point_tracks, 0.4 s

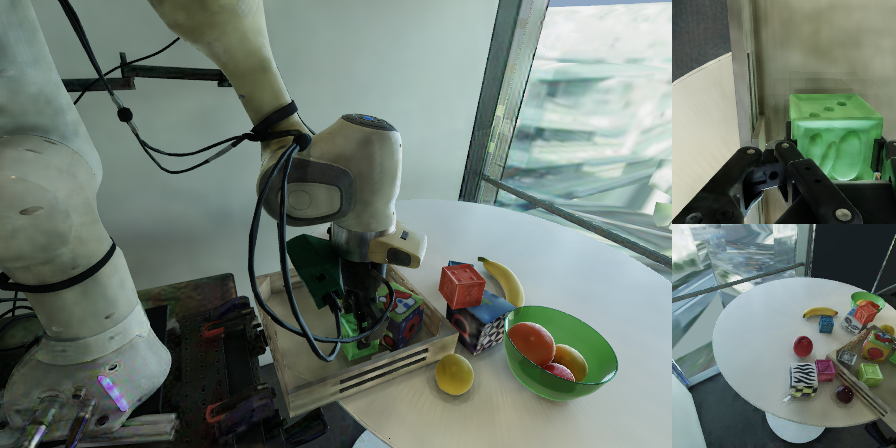R 35 181 552, -2 88 47, -39 -44 81, 49. Camera 480, 2 -88 -48
0: (360.5, 273.5, 0.496)
1: (366.2, 346.6, 0.524)
2: (348.1, 317.8, 0.580)

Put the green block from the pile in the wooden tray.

0: (358.4, 281.5, 0.500)
1: (358.6, 344.4, 0.545)
2: (351.1, 332.0, 0.568)
